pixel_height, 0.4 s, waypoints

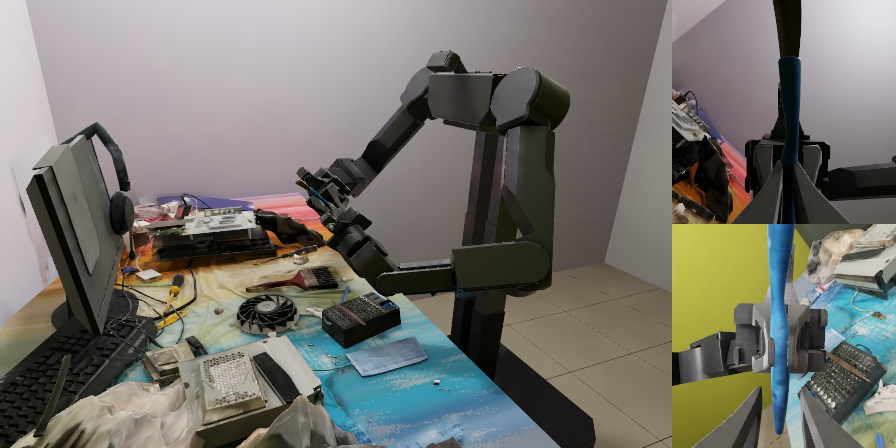R 3 318 947, 27 21 -94, -73 68 -6, 26. L -14 297 922, -49 -42 76, 71 -70 7, 7. Camera 548, 0 34 94, 100 0 0

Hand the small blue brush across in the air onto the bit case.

R337213230500500500504 L330207252500501501493
